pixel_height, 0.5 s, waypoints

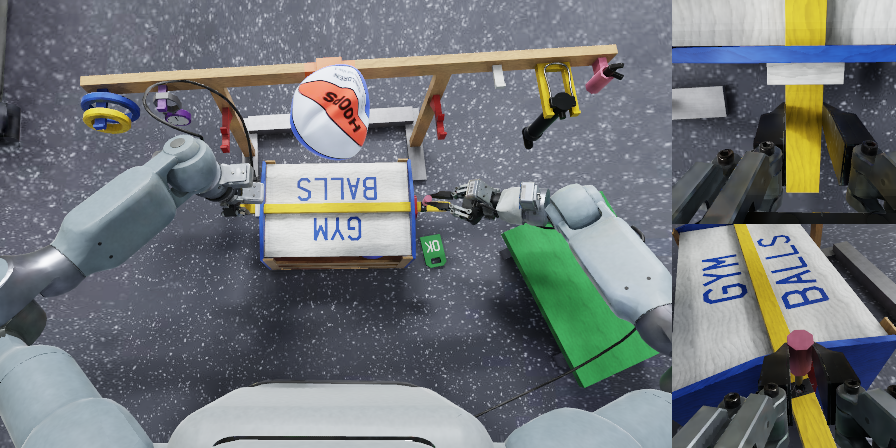R 207 985 295, -83 51 22, 24 -3 97, 15. L -217 1044 292, 16 99 0, 2 0 -100, 22. Camera 1213, -1 97 24, 100 1 0

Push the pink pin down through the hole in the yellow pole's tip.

R430201220499500501485 L248209169500500500487
